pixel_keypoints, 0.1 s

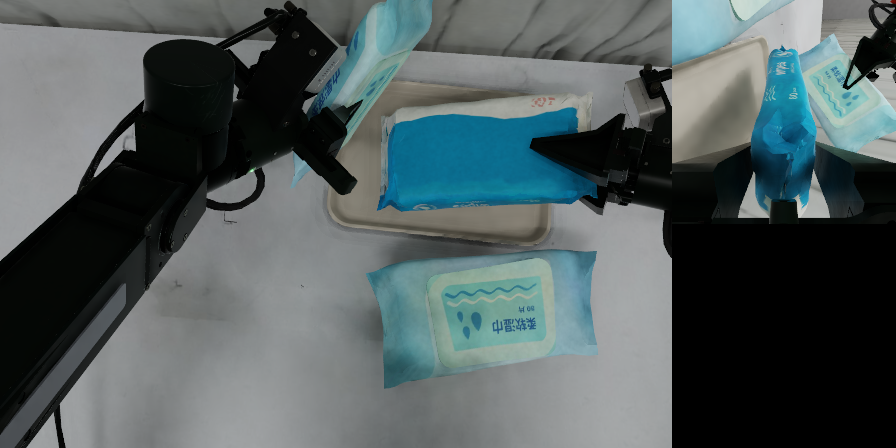R 205 -66 623, -88 -24 41, -34 -29 -90, 46. L 5 -120 586, 67 -42 61, -66 -71 24, 32. Camera 712, 0 -22 -97

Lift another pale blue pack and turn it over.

R795427513674385492670374559 L410405494481284477494311509
